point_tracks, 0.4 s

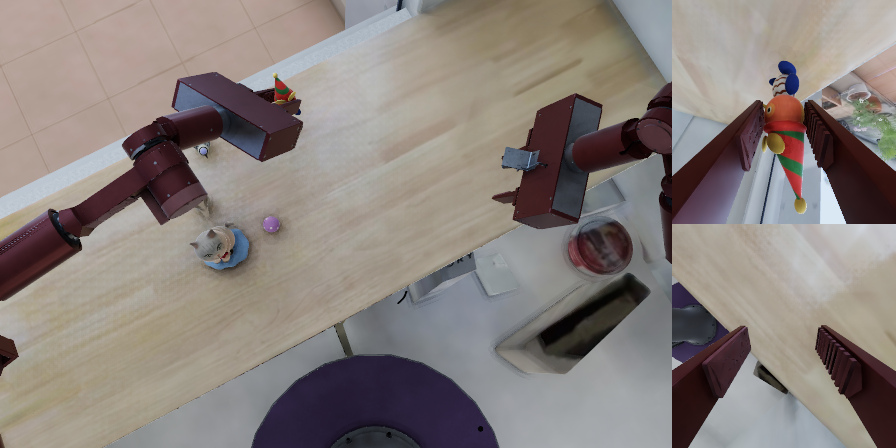R 254 -67 983, -31 10 95, 27 -95 19, 54. L -81 -188 1021, 48 -31 82, -81 -50 29, 32. Camera 1044, 0 -20 -98
0: (558.3, 163.1, 0.869)
1: (502.3, 202.3, 0.976)
2: (513.2, 155.2, 0.990)
10: (236.0, 115.1, 0.922)
11: (270.1, 93.8, 1.028)
12: (296.7, 109.0, 1.013)

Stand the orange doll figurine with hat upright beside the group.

0: (558.5, 163.3, 0.869)
1: (502.3, 202.3, 0.976)
2: (513.3, 155.2, 0.990)
10: (225.4, 120.8, 0.951)
11: (260.3, 94.8, 1.051)
12: (279.6, 109.9, 1.045)
